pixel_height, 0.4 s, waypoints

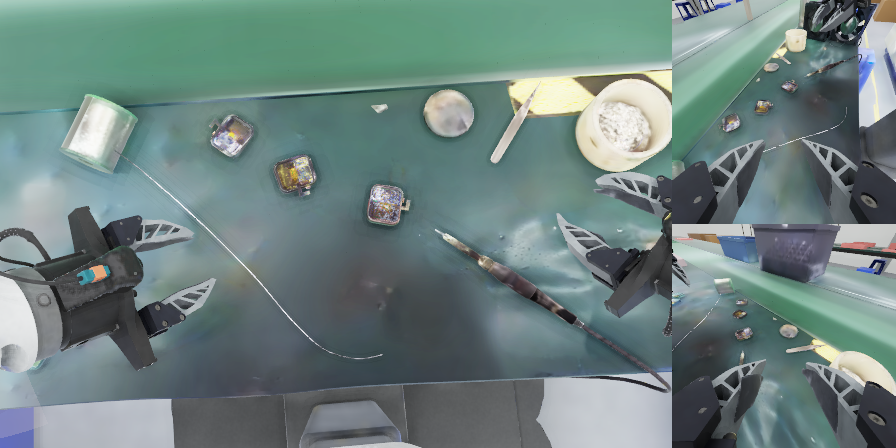R 244 708 139, -59 56 58, 70 -1 72, 49. L -139 712 87, 63 70 33, 43 4 -90, 44. Camera 812, 0 99 17, 100 0 0

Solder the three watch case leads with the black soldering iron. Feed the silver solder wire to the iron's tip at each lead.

R579223095499499500499 L210275094498512501493
